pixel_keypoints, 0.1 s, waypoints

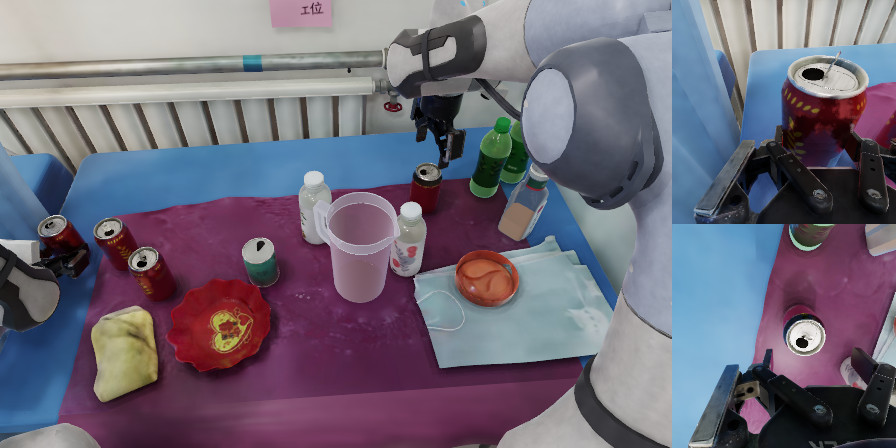R 199 -145 963, 2 64 77, 39 70 -59, 88. L -567 50 982, 7 -43 90, 100 2 -6, 66. Camera 818, -2 -64 -77

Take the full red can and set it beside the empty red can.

R605325499581372501610423497 L198585499244540502223540498
